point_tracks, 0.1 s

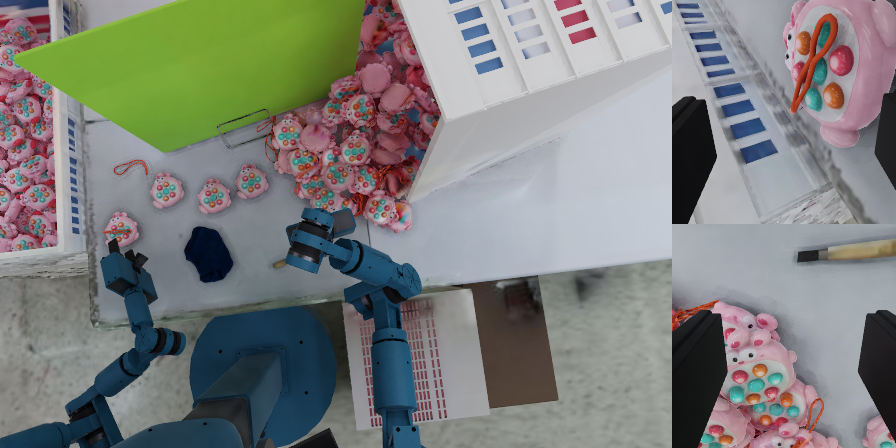R -30 26 1017, 0 12 99, -96 29 -3, 46. L -574 69 1120, -49 -65 58, 28 51 81, 54. Camera 1206, 0 -11 -99
0: (321.6, 229.3, 0.898)
1: (336.5, 230.7, 1.018)
2: (310.5, 238.7, 1.016)
10: (130.4, 282.6, 1.050)
11: (130.9, 256.0, 1.150)
12: (111.5, 243.2, 1.090)

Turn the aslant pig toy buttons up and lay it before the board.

0: (321.6, 229.5, 0.899)
1: (336.4, 230.9, 1.019)
2: (310.6, 238.8, 1.017)
10: (122.5, 285.2, 1.000)
11: (124.1, 257.1, 1.101)
12: (102.9, 243.7, 1.040)
